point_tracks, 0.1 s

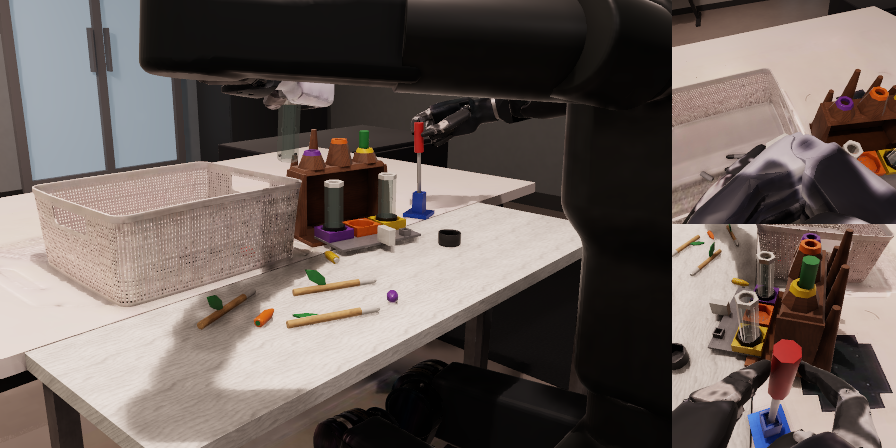R 163 -178 1294, -69 58 -44, -67 -28 68, 18, tips 7 97 169, 8 140 179, -12 101 122, -23 102 122, -37 101 124. L -71 -176 976, -41 32 85, 89 -8 46, 28, tips 29 108 163, 31 161 168, 30 111 106, 50 114 101, 65 118 97. Camera 357, 0 -96 -28
0: (455.8, 103.3, 1.346)
1: (426.2, 135.6, 1.281)
2: (411.4, 131.9, 1.307)
3: (0.007, 0.097, 0.169)
4: (0.008, 0.140, 0.179)
5: (-0.012, 0.101, 0.122)
6: (-0.023, 0.102, 0.122)
7: (-0.037, 0.101, 0.124)
10: (319.8, 63.2, 0.874)
11: (303.0, 105.9, 0.987)
12: (273.1, 105.7, 0.965)
13: (0.029, 0.108, 0.163)
14: (0.031, 0.161, 0.168)
15: (0.030, 0.111, 0.106)
16: (0.050, 0.114, 0.101)
17: (0.065, 0.118, 0.097)

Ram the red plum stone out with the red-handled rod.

0: (456.2, 104.6, 1.347)
1: (430.9, 137.7, 1.273)
2: (407.1, 131.9, 1.316)
3: (0.007, 0.092, 0.171)
4: (0.008, 0.148, 0.180)
10: (319.8, 63.3, 0.874)
11: (294.4, 105.9, 0.981)
12: (282.0, 105.8, 0.972)
14: (0.031, 0.160, 0.168)
